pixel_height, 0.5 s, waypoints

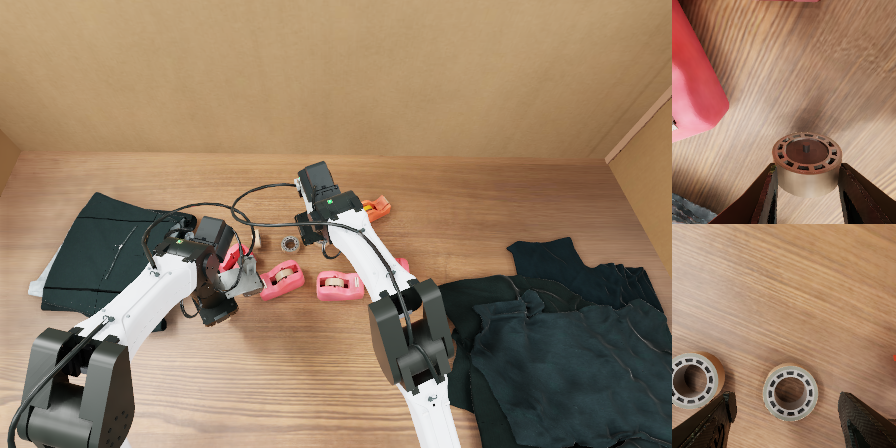R -25 824 462, -15 90 41, 92 -2 38, 60. L -223 838 272, -1 100 0, 52 1 -86, 35. Camera 889, 1 87 49, 100 -2 0

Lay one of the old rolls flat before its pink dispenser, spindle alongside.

R323235026492501499501 L219312049517501469497
